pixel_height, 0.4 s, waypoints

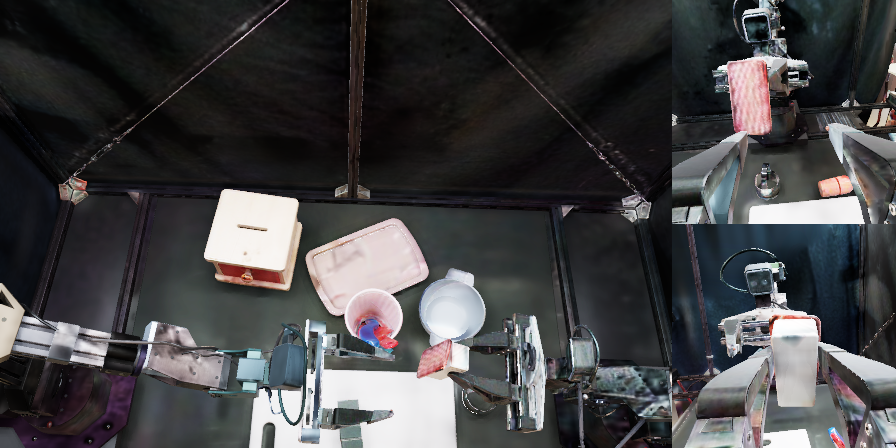R 154 733 167, -94 -32 10, 10 2 99, 31. L 61 746 139, 100 -2 -6, -6 1 -100, 60. Camera 1050, 0 90 45, 100 0 0

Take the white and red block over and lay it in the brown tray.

R445324313489514482469 L362382316501500503501
